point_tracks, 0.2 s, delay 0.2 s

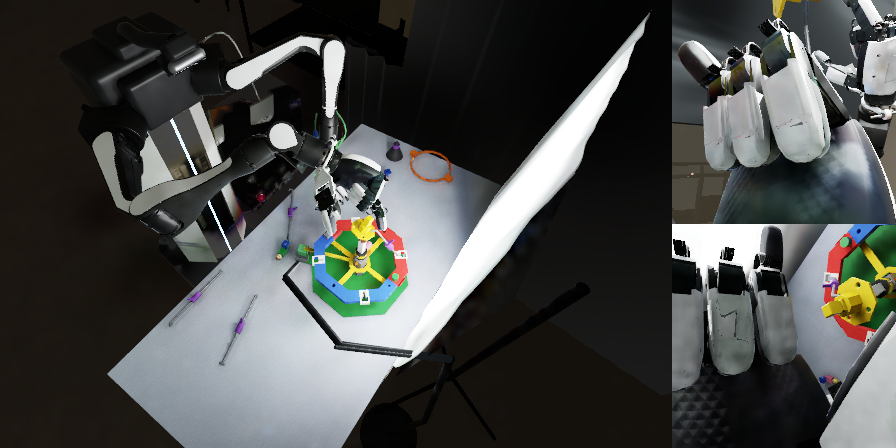R 46 4 749, 0 95 31, -96 8 -25, 90, tips 35 125 70, 36 9 77, 23 74 8, 39 72 -5, 53 72 -17. L 5 -31 1046, -15 98 16, 1 16 -99, 43, tips 29 -107 73, 30 -38 76, 20 -74 9, 32 -73 -5, 47 -73 -20. Camera 1024, 0 -54 -84
0: (359.4, 168.6, 0.712)
1: (382.7, 223.9, 0.763)
2: (332.5, 228.2, 0.735)
3: (0.035, 0.125, 0.070)
4: (0.036, 0.009, 0.077)
5: (0.023, 0.074, 0.008)
6: (0.039, 0.072, -0.005)
7: (0.053, 0.072, -0.017)
10: (344.0, 172.1, 1.027)
11: (338.1, 214.7, 1.015)
12: (337.7, 211.9, 1.077)
13: (0.029, -0.107, 0.073)
14: (0.030, -0.038, 0.076)
15: (0.020, -0.074, 0.009)
16: (0.032, -0.073, -0.005)
17: (0.047, -0.073, -0.020)

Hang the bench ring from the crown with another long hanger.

0: (359.4, 168.5, 0.711)
1: (383.7, 223.9, 0.763)
2: (331.3, 228.3, 0.734)
10: (334.9, 169.1, 1.033)
11: (323.9, 211.3, 1.032)
12: (331.6, 207.1, 1.099)
13: (0.029, -0.108, 0.073)
